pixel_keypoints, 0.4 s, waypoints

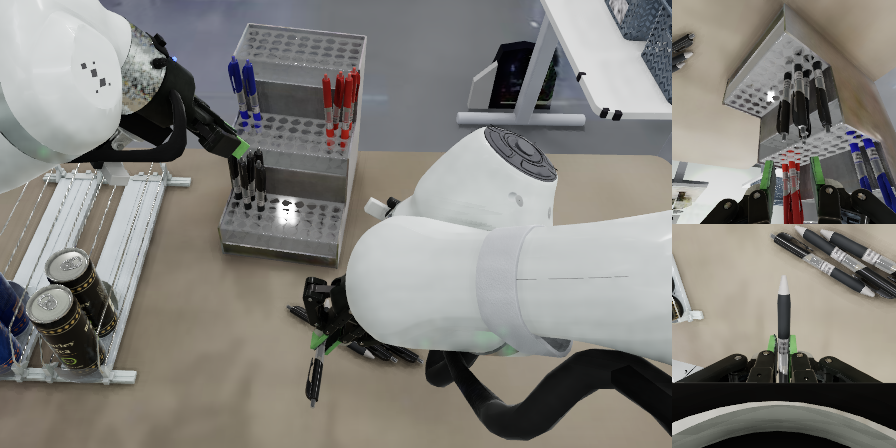R -13 138 690, -48 56 67, 87 40 29, 10. L -133 -109 755, 48 29 83, -57 -61 54, 34. Camera 719, 2 -65 -76

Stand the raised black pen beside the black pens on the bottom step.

R564553514473600480482622470 L336330361398382382420417382
